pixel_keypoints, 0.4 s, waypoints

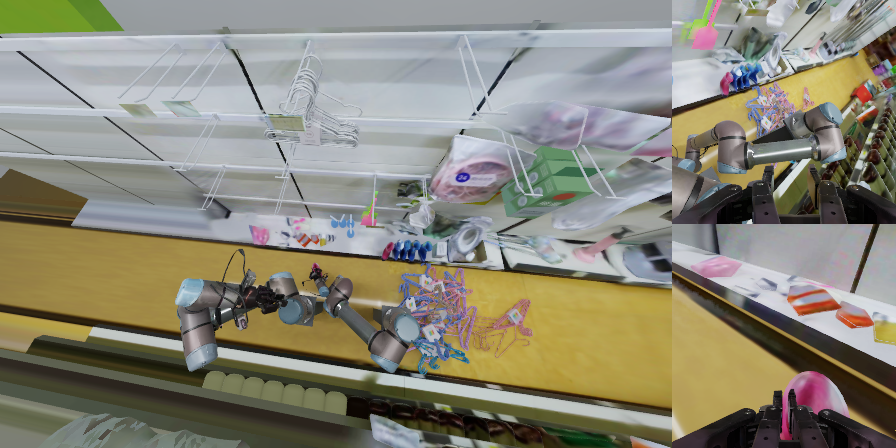R -210 414 1736, -39 -42 82, 82 -56 10, 8. L -205 294 723, 74 32 59, 51 29 -81, 36. Camera 1898, -6 -38 -92

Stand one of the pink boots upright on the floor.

R481580501476568501478566500 L416610500449622493445606506
